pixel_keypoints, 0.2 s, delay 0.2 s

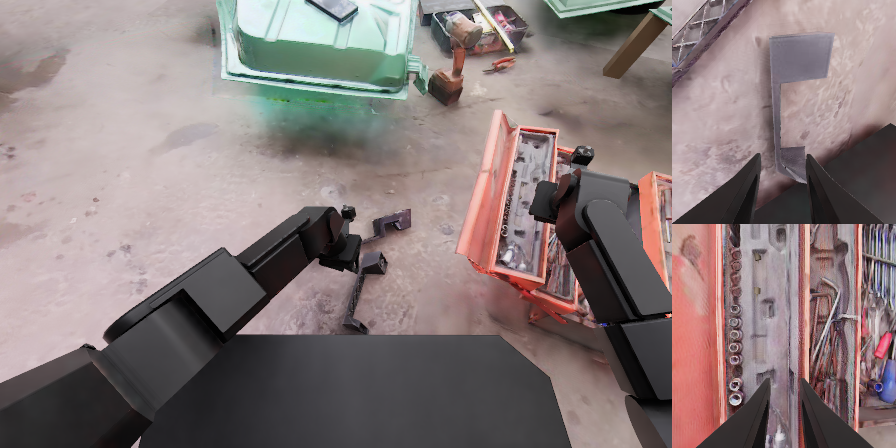R 428 -20 604, 28 16 95, 90 30 -31, 23. L 30 102 693, 37 63 68, 86 5 -51, 36. Base. Camera 758, 0 -49 -87

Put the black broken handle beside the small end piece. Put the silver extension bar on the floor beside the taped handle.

R738464500696480502724491499 L494521505526569502502565506 B500500500
